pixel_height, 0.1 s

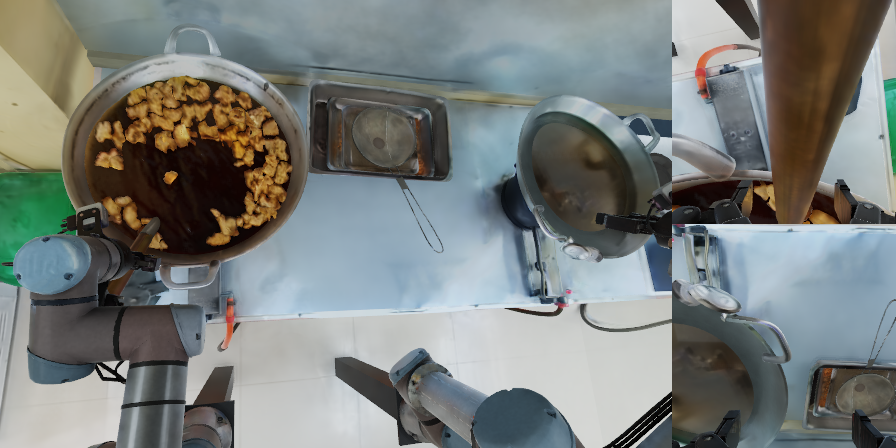R 782 629 207, -2 91 42, -100 0 -5, 87. L -239 842 114, 3 98 18, -99 0 16, 67. Camera 1183, 22 95 23, 97 -23 0

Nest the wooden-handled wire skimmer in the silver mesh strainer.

R613217554500500500499 L133257336500500500499
